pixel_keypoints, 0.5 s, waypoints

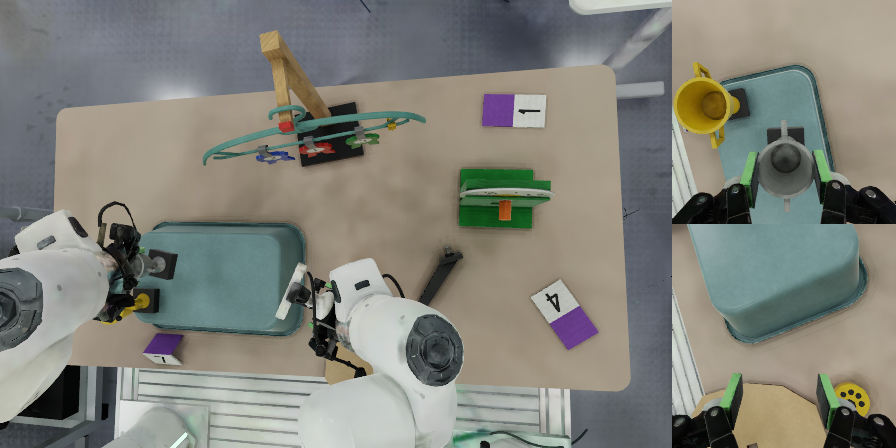R -23 146 757, -38 4 92, 41 -89 21, 69. L -328 68 697, -14 0 99, 20 -98 2, 49. Camera 860, -19 -6 -98

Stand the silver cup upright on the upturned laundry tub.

R598641470557653488584594480 L371638476383607479381634479
